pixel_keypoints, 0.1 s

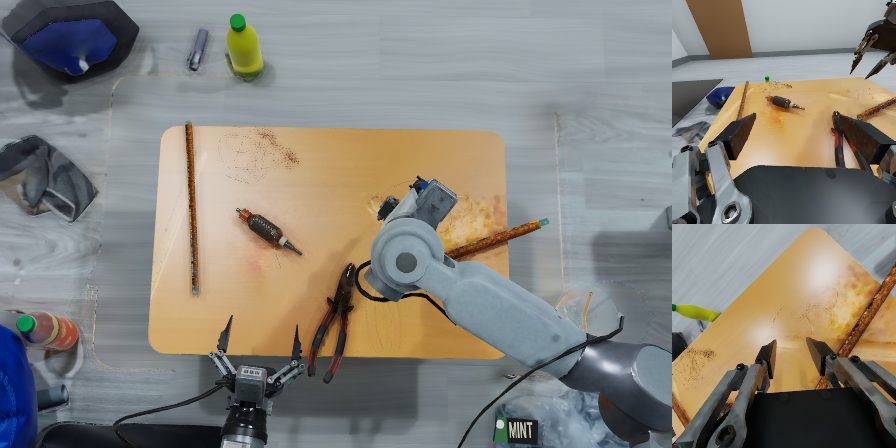R 116 -20 1318, 8 -20 98, 80 59 5, 42. L -112 150 1252, 12 -88 47, 99 13 -1, 101. Camera 1365, 1 -22 -98

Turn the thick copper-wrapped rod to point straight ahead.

R582508495570471498599514495
